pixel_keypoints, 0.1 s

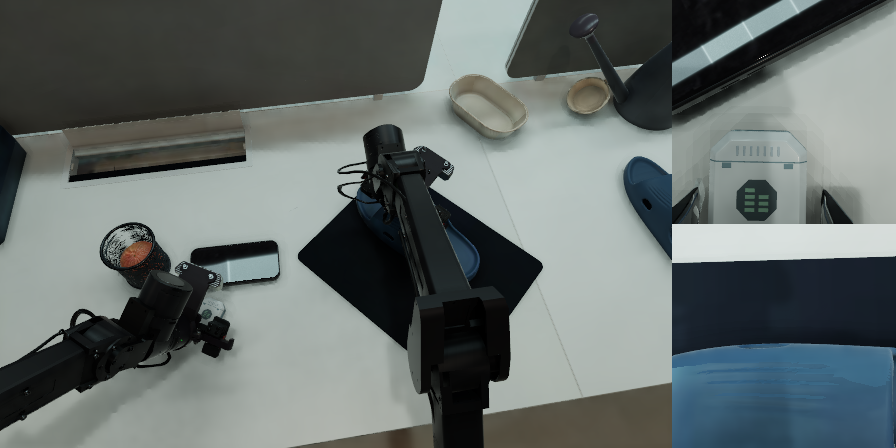R 138 -27 821, 33 15 93, 73 59 -35, 87. L -227 166 756, 17 6 98, 93 32 -18, 58. Camera 759, 0 -49 -87

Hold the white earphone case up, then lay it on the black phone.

R561459500553456499595503501 L332662500389654501351632499
